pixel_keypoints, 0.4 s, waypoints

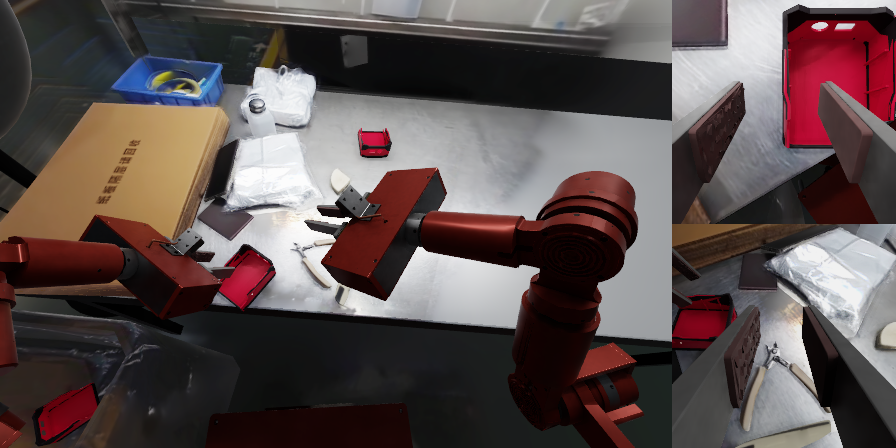R -26 -9 417, -67 -9 74, 56 -72 41, 24. L -213 73 476, 21 15 97, 82 51 -26, 43. Camera 512, 5 -52 -85

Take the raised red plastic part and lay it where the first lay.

R544502503476504504491478500 L313554435390572449362539454
